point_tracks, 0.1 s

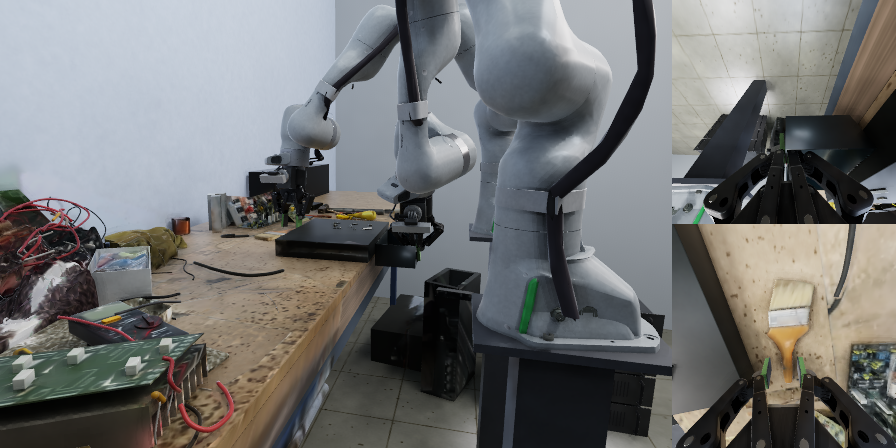R -133 0 1328, -6 100 6, -88 -8 47, 44. L 198 75 1088, 10 89 45, -97 -2 25, 3. Camera 275, 0 -98 -19
0: (293.5, 183.8, 1.320)
1: (300.5, 225.0, 1.313)
2: (282.5, 223.2, 1.343)
10: (416.0, 210.4, 1.033)
11: (412.0, 254.3, 1.091)
12: (421.5, 254.7, 1.085)

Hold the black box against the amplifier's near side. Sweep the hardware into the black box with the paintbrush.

0: (292.0, 187.8, 1.323)
1: (298.8, 228.9, 1.316)
2: (281.1, 227.0, 1.346)
10: (414.5, 209.6, 1.036)
11: (410.8, 253.2, 1.094)
12: (419.1, 253.6, 1.089)
